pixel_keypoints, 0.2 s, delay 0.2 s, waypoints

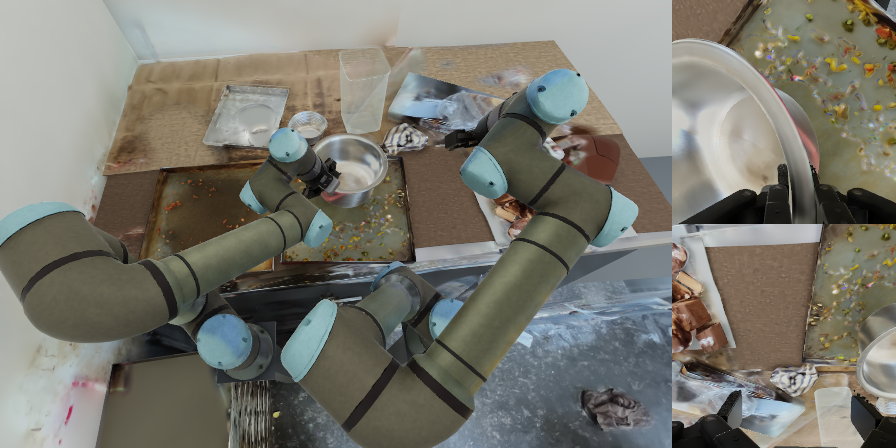R 314 -184 776, 0 -1 100, -100 6 0, 88. L -27 -114 1002, 26 18 95, -61 80 1, 16. Camera 1321, -2 -46 -89

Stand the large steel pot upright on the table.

L465412486479437487483429487
